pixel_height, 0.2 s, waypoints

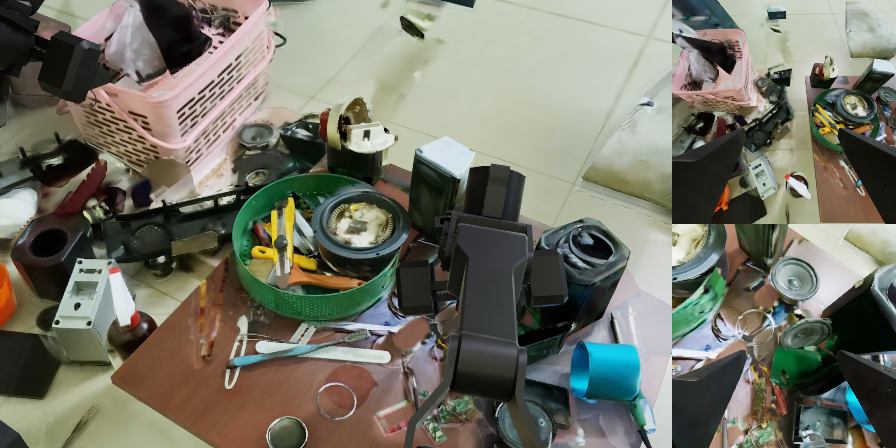R 177 665 530, 19 84 52, 98 -19 -5, 85. L -295 424 659, 39 68 62, 85 0 -52, 86. Camera 769, 0 72 70, 100 0 0

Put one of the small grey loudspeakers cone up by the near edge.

R483292094499496495500 L072065345500500500500
